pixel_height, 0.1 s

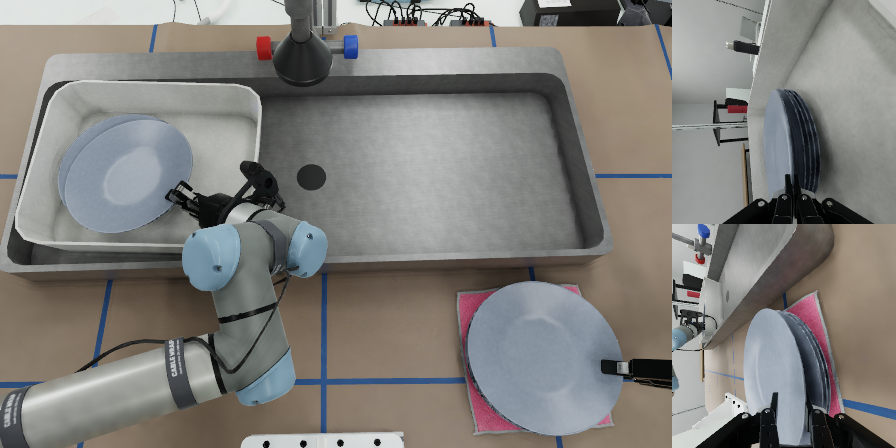R 455 729 29, -77 62 15, 61 78 -12, 32. L -278 712 319, -80 40 45, 35 91 -20, 4. Camera 801, 1 94 35, 100 -2 0

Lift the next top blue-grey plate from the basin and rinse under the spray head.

R617370068493500468499 L172189132502509503496
